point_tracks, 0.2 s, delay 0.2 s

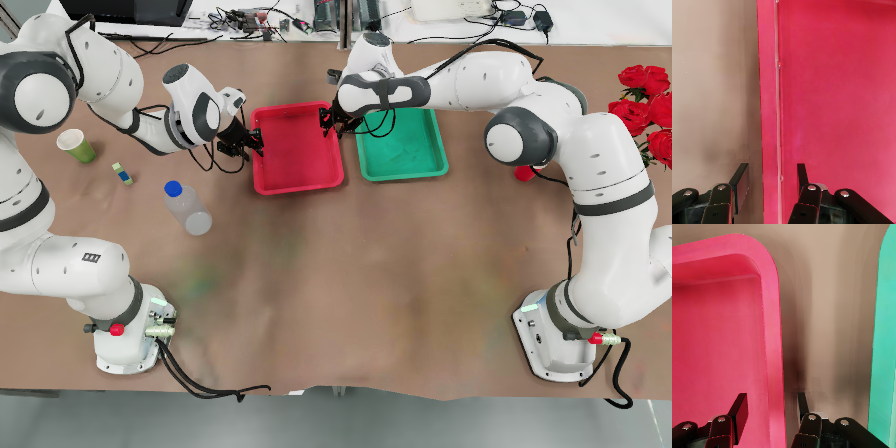R -10 -282 1251, -30 46 83, 95 3 33, 45. L -246 -207 1201, 32 36 88, 94 -25 -24, 43. Camera 1034, -1 -43 -90
0: (345.2, 106.5, 1.151)
1: (323.0, 132.6, 1.240)
2: (342.6, 134.8, 1.262)
10: (231.9, 132.4, 1.096)
11: (263.2, 151.7, 1.193)
12: (244.5, 158.0, 1.208)

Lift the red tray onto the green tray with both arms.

0: (346.3, 107.2, 1.154)
1: (324.1, 133.0, 1.243)
2: (343.4, 135.1, 1.264)
10: (236.4, 132.8, 1.110)
11: (267.0, 152.0, 1.207)
12: (248.3, 158.3, 1.222)
